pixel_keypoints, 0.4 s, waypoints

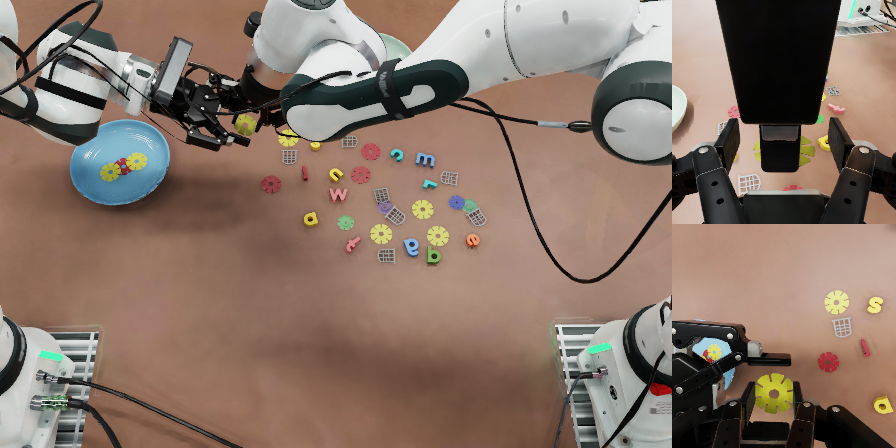R -157 -182 1065, -35 32 88, 91 32 25, 39. L -149 -175 1070, 92 32 23, -20 89 -41, 70. Camera 1083, 0 -42 -91

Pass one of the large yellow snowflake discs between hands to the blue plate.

R433295495411347500422353491 L350316500409385499423320501
